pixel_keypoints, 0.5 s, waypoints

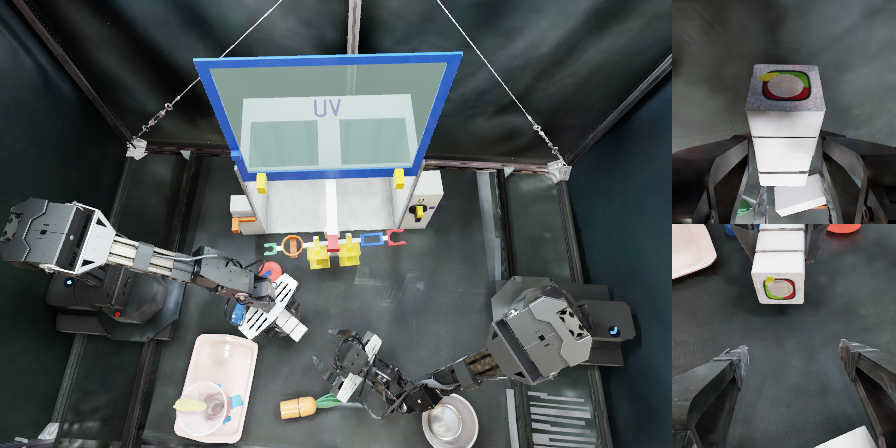R -26 278 923, -75 -30 59, 55 -77 32, 61. L -108 228 932, 28 50 82, 62 -75 25, 36. Camera 1000, 1 -39 -92

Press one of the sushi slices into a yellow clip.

R530722493477707490499657494 L429618536458648513453658521
